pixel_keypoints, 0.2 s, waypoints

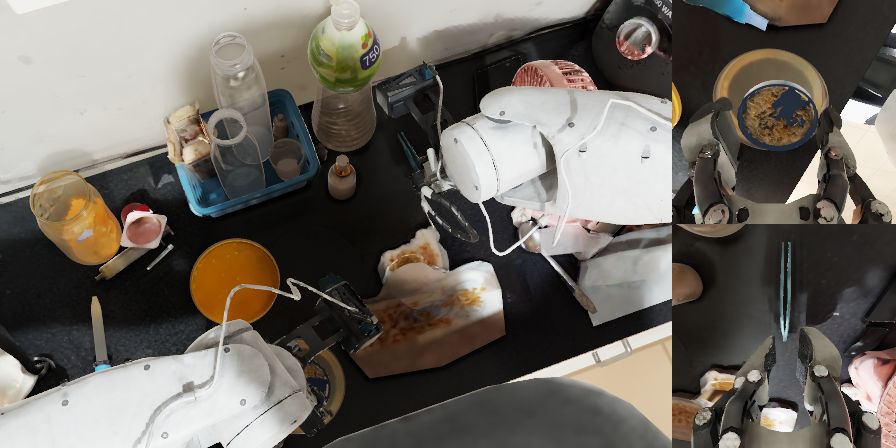R 125 -65 922, -15 2 99, 89 -43 14, 19. L -40 189 844, 16 20 97, 62 74 -26, 70. Camera 896, 0 -33 -94

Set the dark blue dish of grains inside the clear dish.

R626413507581438506611417506 L441745504487785505446703502
